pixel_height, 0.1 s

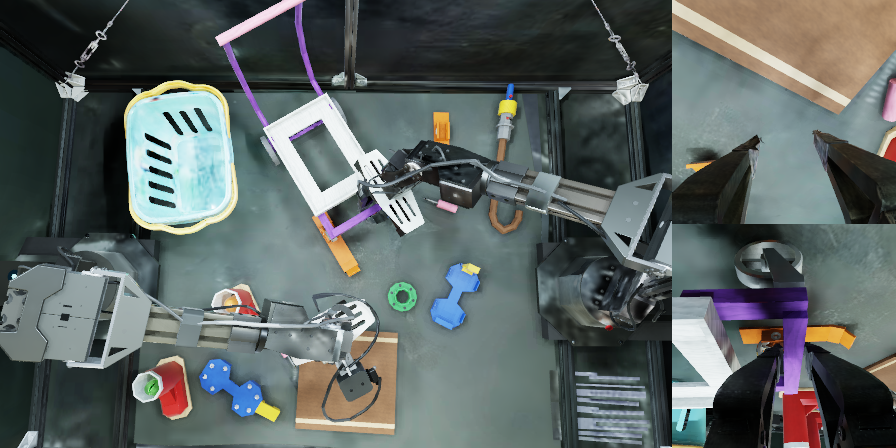R 48 787 136, -28 94 -18, 51 -1 -86, 14. L -26 807 -65, -3 100 3, -87 -1 -49, 37. Camera 866, -1 99 15, 100 1 0

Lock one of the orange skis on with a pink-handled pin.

R367214079500500500486 L309333064488498493501
